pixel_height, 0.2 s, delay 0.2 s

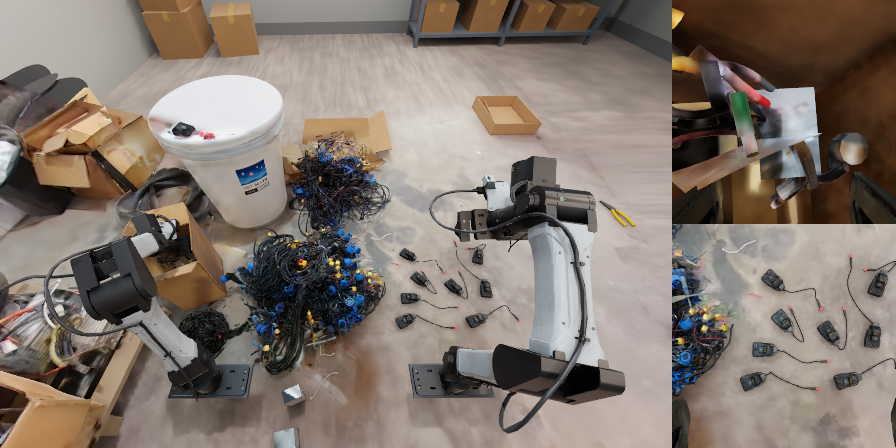R 340 511 387, 1 87 49, 100 -1 1, 98. L -555 785 514, -11 85 51, 94 -8 33, 62. Camera 1025, -1 78 62, 100 1 0

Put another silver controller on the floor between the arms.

R479229514500500500500 L185249237505499502499
